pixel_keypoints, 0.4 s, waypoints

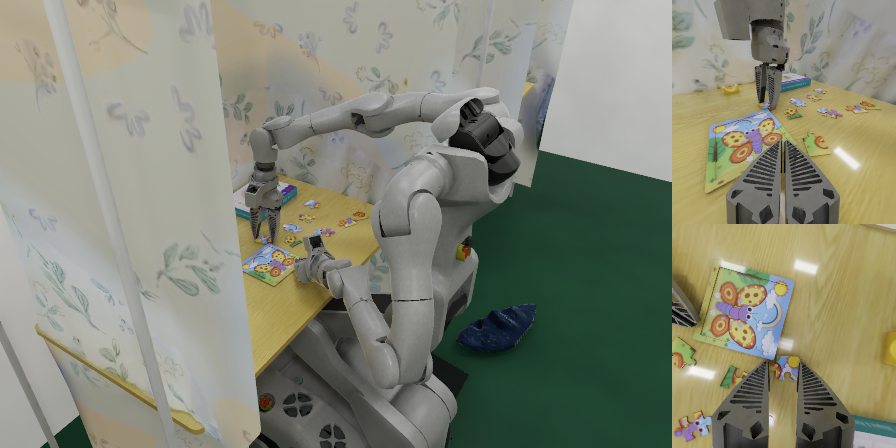R -227 40 1791, -6 87 49, -93 -23 29, 52. L -109 113 1679, -36 -4 93, 91 -23 34, 4. Camera 1061, 0 -83 -56

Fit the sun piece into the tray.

R430461494438515495421509493 L476563500467556499461557501
